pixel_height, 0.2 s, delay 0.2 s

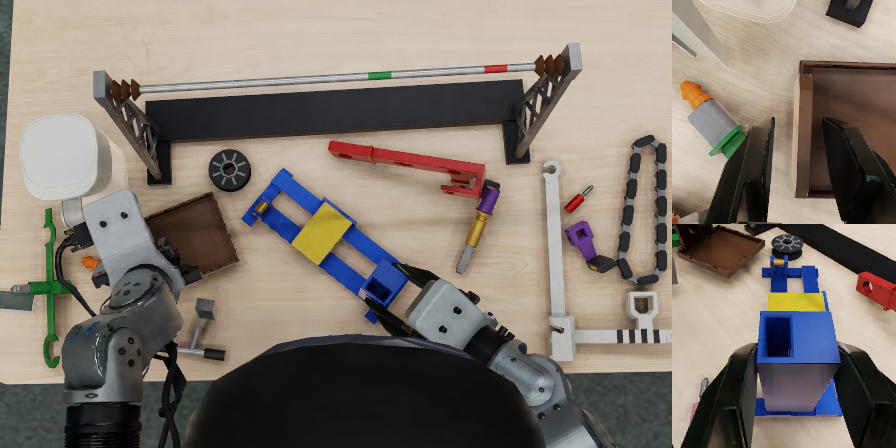R 52 743 74, -71 43 56, 62 0 79, 37. L -194 789 117, -18 87 46, 92 -1 39, 27. Camera 821, 0 98 18, 100 0 0

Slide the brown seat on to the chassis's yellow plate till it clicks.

R390289074498501498463 L152252031500500500473
